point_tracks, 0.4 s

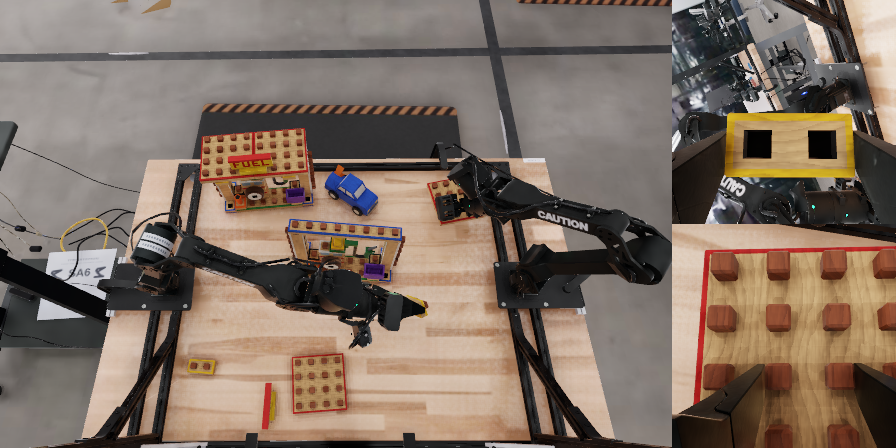R 333 -57 1075, -9 -8 99, 98 -19 7, 45. L 146 161 789, 95 14 27, -28 1 96, 63. Camera 1050, -1 -42 -91
0: (481.0, 204.2, 0.956)
1: (449.1, 205.0, 1.072)
2: (472.5, 200.5, 1.077)
10: (352.8, 300.7, 0.757)
11: (401.3, 302.4, 0.829)
12: (420.6, 310.5, 0.749)

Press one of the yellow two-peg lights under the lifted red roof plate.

0: (480.9, 204.2, 0.956)
1: (451.6, 204.5, 1.073)
2: (470.0, 201.0, 1.077)
10: (364.5, 289.2, 0.715)
11: (423.8, 276.5, 0.761)
12: (436.4, 282.2, 0.692)
